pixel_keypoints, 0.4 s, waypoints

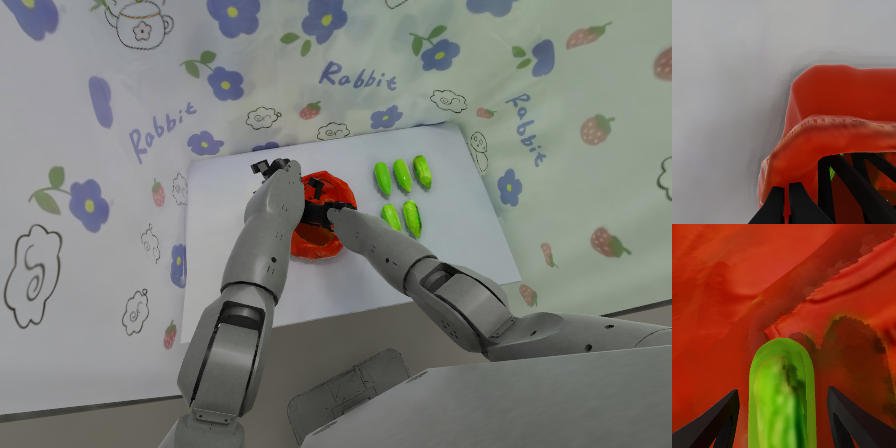R -144 -41 1023, -79 -11 61, 58 18 79, 55. L -182 -52 952, -30 27 91, 80 -44 40, 2. Base. Head -26 65. Camera 954, 0 -42 -91

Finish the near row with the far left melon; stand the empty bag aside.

R480486508443478510458485503 L444449500439471498436474502 B500500500 E500496
